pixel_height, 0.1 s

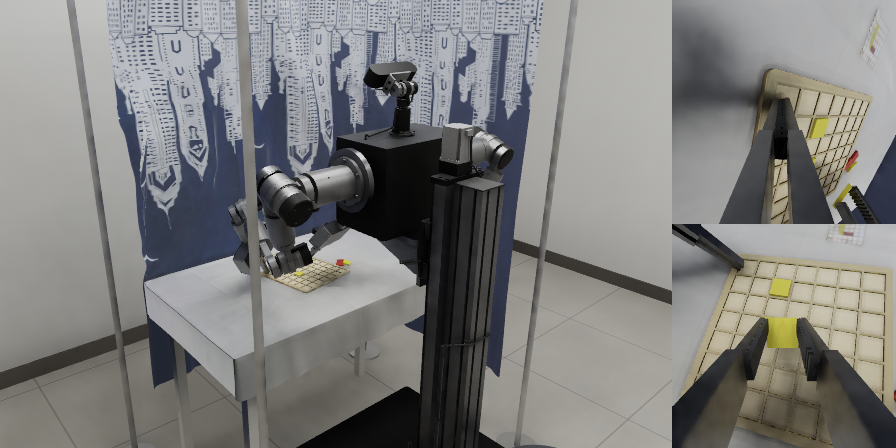R -94 791 1837, -60 76 24, 47 10 88, 23. L -235 835 1827, 23 83 50, 36 -55 75, 0. Camera 856, 0 34 94, 100 0 0

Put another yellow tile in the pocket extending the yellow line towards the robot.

R305263056499507499488 L266271019498500500500
